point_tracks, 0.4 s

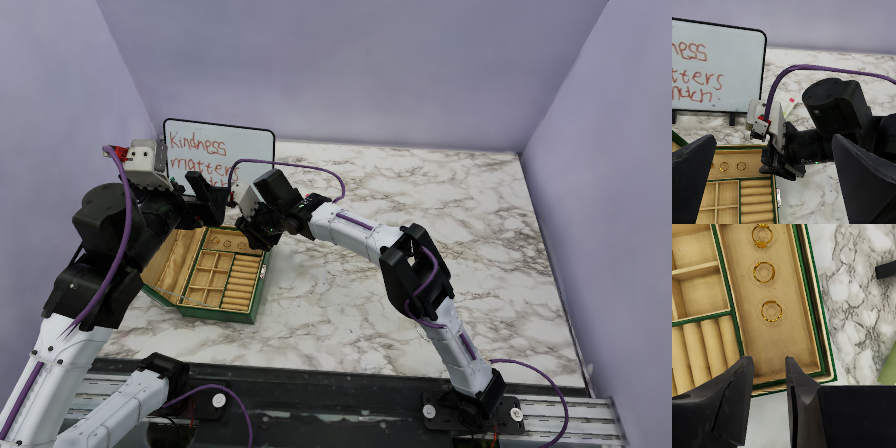R -196 37 953, -73 19 66, 30 -78 56, 26. L -235 -60 687, 25 -70 67, 96 6 -29, 87. Camera 900, 3 -57 -82
0: (286.7, 230.0, 0.874)
1: (250.6, 246.9, 0.940)
2: (258.4, 231.7, 0.966)
10: (163.7, 239.6, 0.607)
11: (227.8, 190.4, 0.671)
12: (175.2, 188.2, 0.702)

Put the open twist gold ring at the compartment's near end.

0: (312.2, 220.3, 0.853)
1: (272.6, 231.9, 0.923)
2: (281.8, 217.2, 0.946)
10: (163.6, 239.6, 0.607)
11: (227.8, 190.4, 0.671)
12: (175.1, 188.1, 0.702)
